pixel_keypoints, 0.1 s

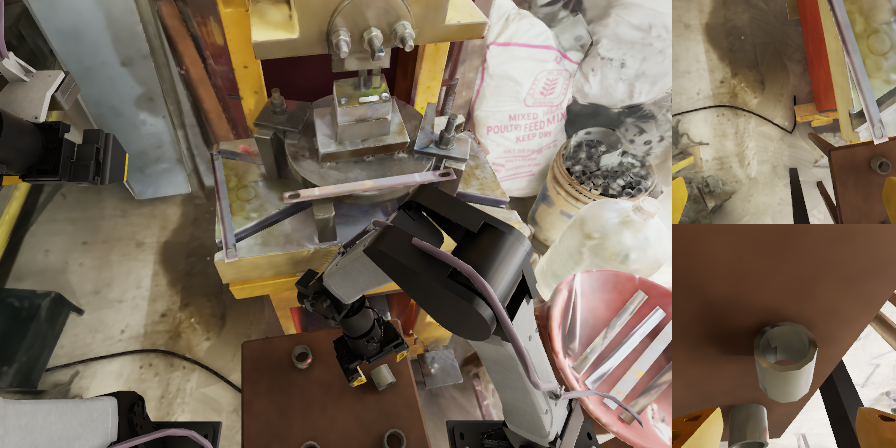R 77 259 710, 31 73 61, 87 -47 12, 63. L -327 -66 486, 4 16 99, 100 0 -4, 94. Camera 1347, -2 -58 -81

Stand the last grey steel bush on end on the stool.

R524659509521731507562695507 L153365500287421500196422500
